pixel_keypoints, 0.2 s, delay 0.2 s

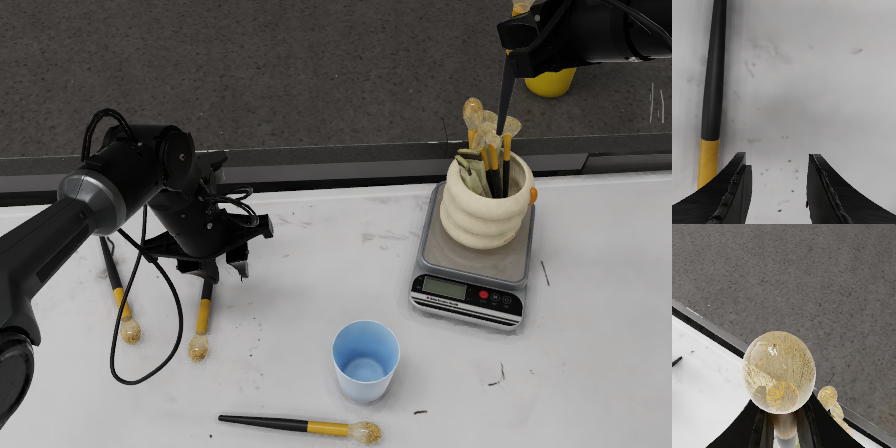R 157 -167 539, -48 -20 85, 79 -52 32, 13. L -130 54 759, 18 54 82, 98 -20 -8, 29. Camera 717, 0 -59 -81

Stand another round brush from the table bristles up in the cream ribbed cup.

R823170525694192529712180520 L341473495390553502346557498
